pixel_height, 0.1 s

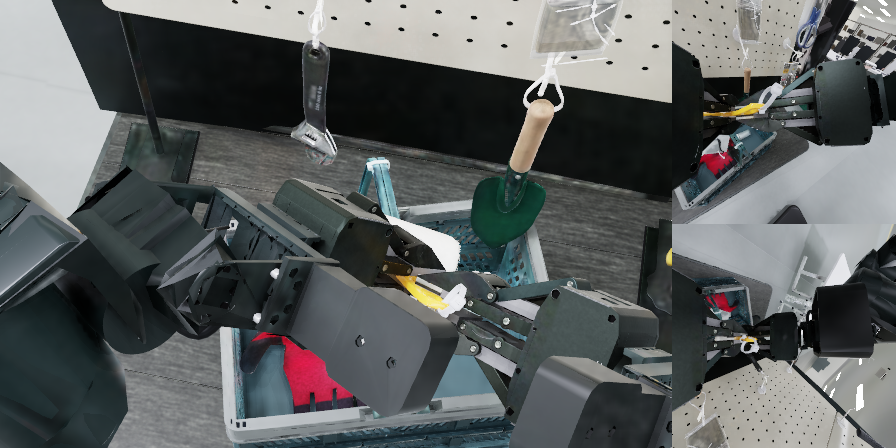R 66 518 260, -70 36 61, 32 -60 73, 6. L 50 547 292, 64 71 31, -38 64 -67, 9. Camera 911, 0 86 52, 100 0 0

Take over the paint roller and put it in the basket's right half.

R442299392500500500494 L414274363500500501530
